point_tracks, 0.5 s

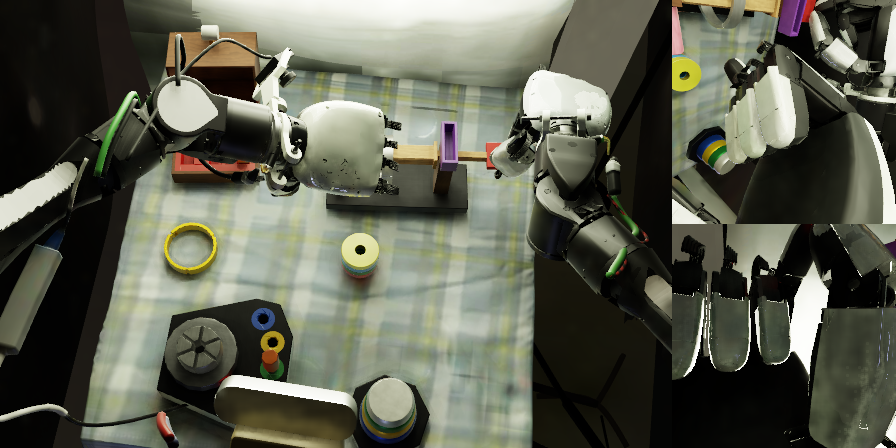R 198 -87 1049, -62 -5 78, -53 77 -37, 0, tips 43 84 63, 45 59 67, 27 75 4, 41 71 -10, 53 70 -27. L -3 -50 1016, 1 37 93, 100 0 -1, 71, tips 15 -120 84, 15 -24 86, 19 -74 17, 37 -73 8, 51 -74 -6. Camera 1016, 0 -43 -90
0: (594.9, 147.2, 0.955)
1: (511.3, 142.3, 1.053)
2: (503.4, 155.1, 1.045)
3: (0.043, 0.084, 0.063)
4: (0.045, 0.059, 0.067)
5: (0.027, 0.075, 0.004)
6: (0.041, 0.071, -0.010)
7: (0.053, 0.070, -0.027)
10: (331.7, 129.6, 0.904)
11: (374.1, 179.1, 1.015)
12: (292.9, 179.0, 1.016)
13: (0.015, -0.120, 0.084)
14: (0.015, -0.024, 0.086)
15: (0.019, -0.074, 0.017)
16: (0.037, -0.073, 0.008)
17: (0.051, -0.074, -0.006)

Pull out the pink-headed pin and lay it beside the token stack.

0: (594.9, 147.2, 0.955)
1: (511.4, 142.4, 1.053)
2: (503.5, 155.1, 1.045)
10: (337.3, 132.3, 0.920)
11: (380.3, 182.2, 1.031)
12: (294.9, 178.8, 1.033)
